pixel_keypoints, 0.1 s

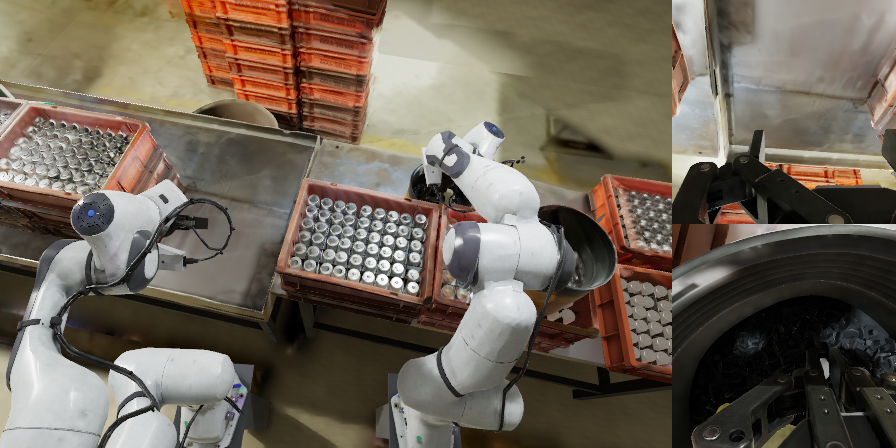R 301 -92 1255, -35 47 81, -5 -87 48, 12. L -376 -3 918, 2 4 100, -100 -7 3, 88. Camera 1192, 1 -49 -87

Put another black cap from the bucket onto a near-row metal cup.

R611422507592459506591452501
